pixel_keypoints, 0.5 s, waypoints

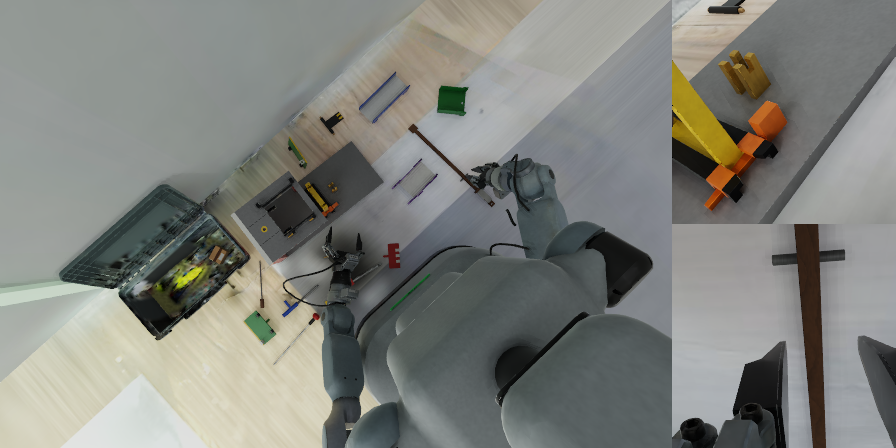R 460 -173 1216, -20 -21 96, -71 70 0, 31. L 31 20 1193, 8 -94 34, 90 21 37, 101. Camera 1283, 0 -6 -100

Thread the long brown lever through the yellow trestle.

R642425561627413556616431554 L506561500525514500493503500
